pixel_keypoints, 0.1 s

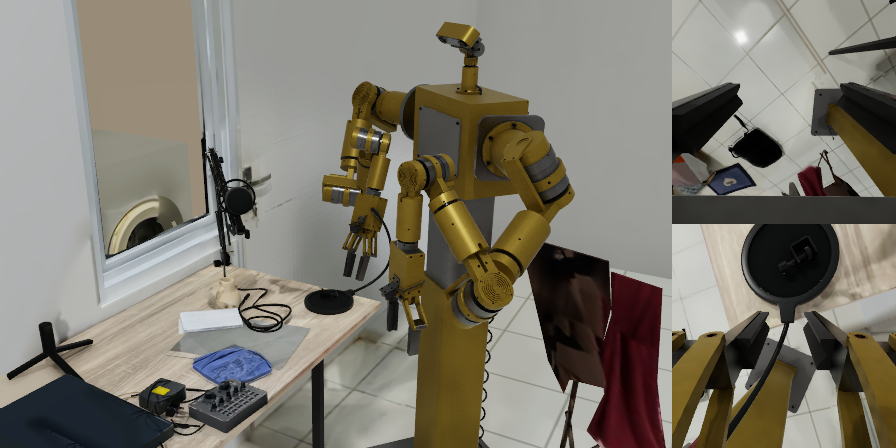R 50 140 1968, -23 97 0, -67 -16 72, 36. L 141 256 1512, -2 93 36, -34 -34 88, 91. Camera 865, 0 -94 -34

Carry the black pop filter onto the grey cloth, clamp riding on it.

R528514500524579502512573499 L568603500555660500577698500
